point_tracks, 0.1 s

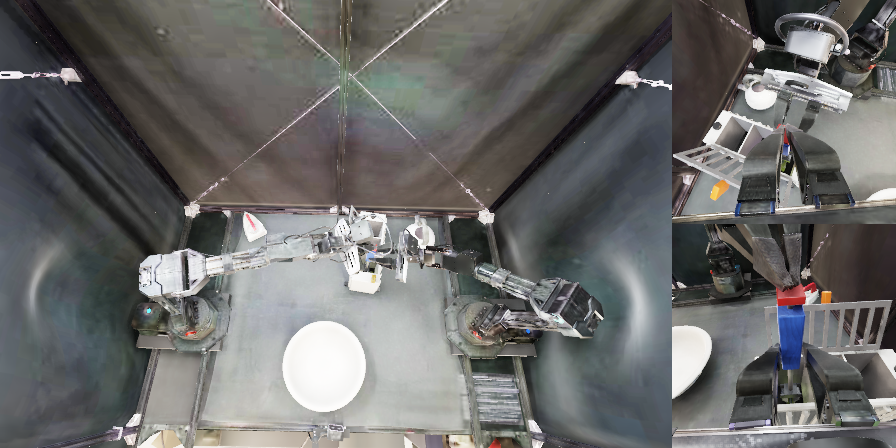R 112 96 971, -96 -3 29, 16 -88 44, 22. L 105 65 899, 79 4 61, 27 87 -41, 0. Camera 1135, 1 -44 -90
0: (412.5, 257.4, 0.936)
1: (371.8, 261.5, 0.961)
2: (373.2, 249.0, 0.980)
10: (340.0, 246.9, 0.826)
11: (374.1, 249.8, 0.895)
12: (371.8, 243.5, 0.904)

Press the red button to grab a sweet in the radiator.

0: (412.5, 257.3, 0.935)
1: (372.1, 258.1, 0.965)
2: (372.8, 252.1, 0.974)
10: (339.6, 247.4, 0.833)
11: (372.9, 250.2, 0.904)
12: (370.6, 244.0, 0.912)
